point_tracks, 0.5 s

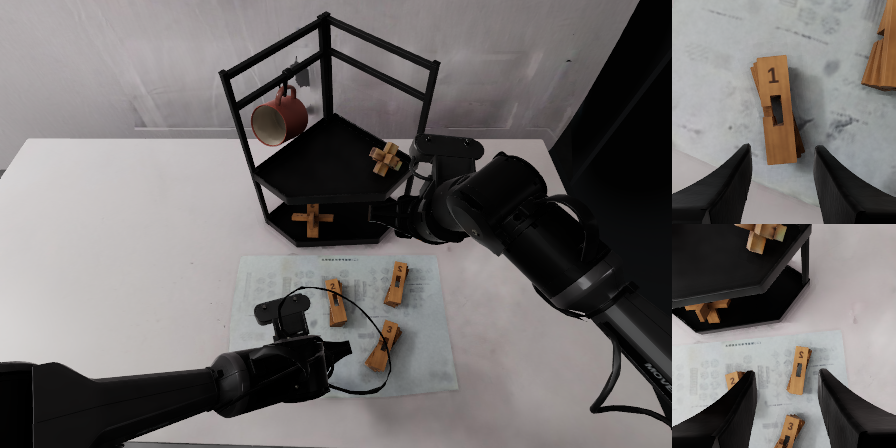R 120 -6 544, -4 3 100, 100 9 4, 41. L -65 225 629, -10 28 96, 96 -23 17, 40. Camera 715, -1 -57 -82
0: (447.7, 215.7, 0.424)
1: (398.7, 217.8, 0.543)
2: (440.0, 221.5, 0.545)
10: (297.8, 364.3, 0.514)
11: (314.6, 353.5, 0.634)
12: (279.6, 363.9, 0.624)

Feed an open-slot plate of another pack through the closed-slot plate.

0: (447.6, 215.8, 0.424)
1: (398.9, 217.9, 0.543)
2: (439.7, 221.4, 0.545)
10: (298.9, 369.9, 0.535)
11: (314.4, 358.1, 0.655)
12: (280.7, 369.5, 0.644)
